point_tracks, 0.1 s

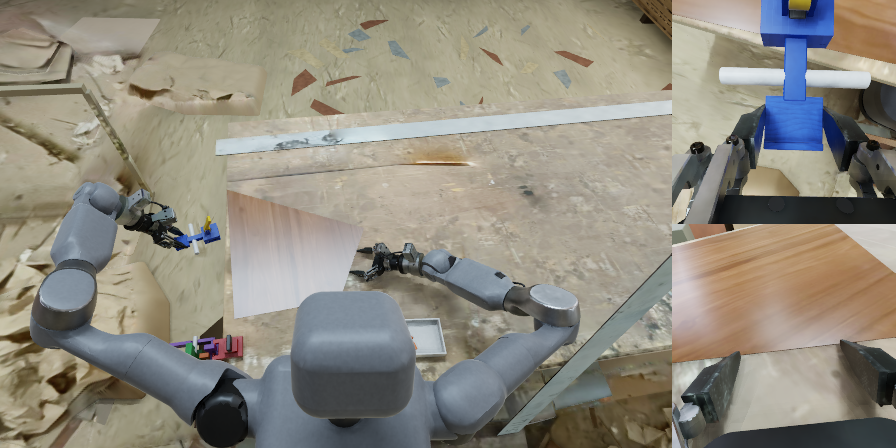R 64 132 1296, -86 2 52, 32 -78 54, 87. L -489 54 1179, 40 37 84, 39 76 -52, 46. Camera 1141, 2 -57 -82
0: (385.7, 262.7, 1.234)
1: (349.7, 274.3, 1.267)
2: (358.5, 249.1, 1.325)
10: (153.1, 227.4, 1.079)
11: (185.4, 249.1, 1.162)
12: (181.9, 233.0, 1.197)

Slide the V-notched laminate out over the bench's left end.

0: (381.6, 261.6, 1.237)
1: (345.9, 273.1, 1.270)
2: (354.7, 248.1, 1.328)
10: (153.1, 227.5, 1.079)
11: (184.2, 243.5, 1.174)
12: (183.1, 238.6, 1.185)
